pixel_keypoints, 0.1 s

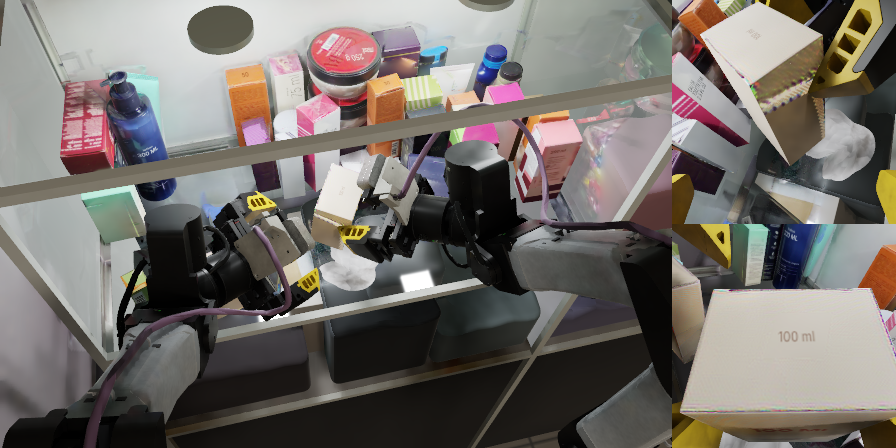R 26 -22 832, -85 -14 51, 34 -88 32, 64. L -61 23 801, 62 -34 71, 54 84 -7, 93. Camera 820, 0 -56 -83

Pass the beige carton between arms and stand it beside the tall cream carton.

R614499490517539473524451465 L385567507481590498444464504
